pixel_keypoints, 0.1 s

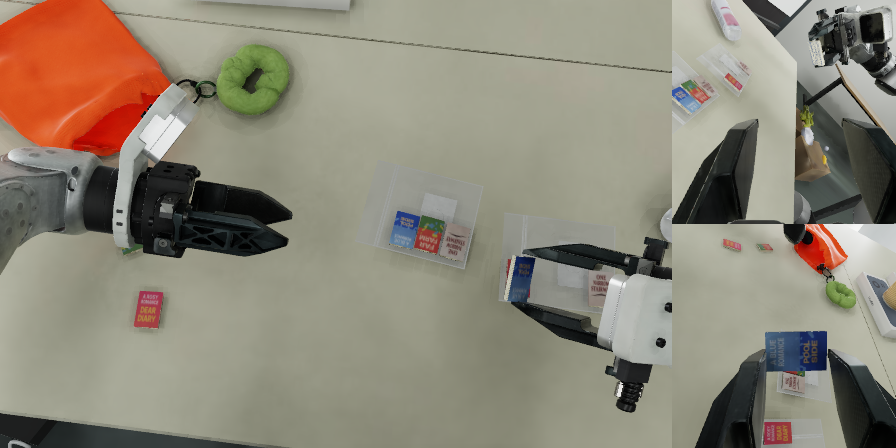R 138 40 572, -86 -19 47, 18 -98 -7, 31. L -44 -2 596, 99 15 3, -3 37 -93, 46. Camera 689, 0 -36 -93

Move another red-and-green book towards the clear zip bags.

R874625512706622534714542542 L241439492403520529404455527
